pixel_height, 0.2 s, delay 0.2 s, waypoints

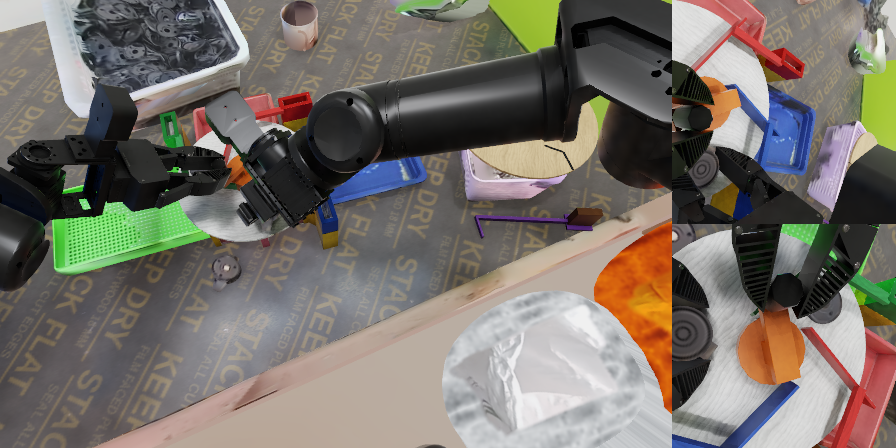R -114 626 342, -28 91 31, 75 1 66, 43. L -176 568 370, 69 57 44, 53 0 -85, 21. Camera 705, 0 90 44, 100 0 0

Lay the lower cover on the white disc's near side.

R264205075500501500457 L218170135500500500479
